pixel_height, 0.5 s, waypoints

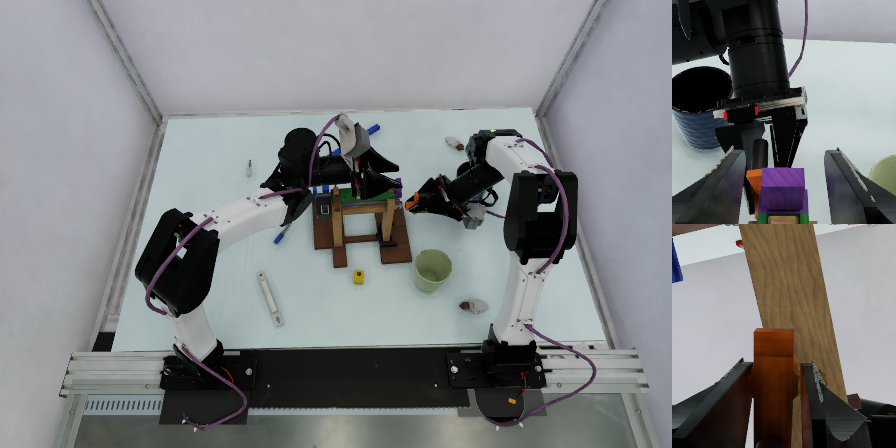R 159 837 528, -75 63 -21, 7 -23 -97, 20. L 98 692 511, 100 -4 7, 7 0 -100, 36. Camera 961, -2 87 50, 100 3 0

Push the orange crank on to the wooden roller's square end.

R413206147516501501481 L395175269500500500501
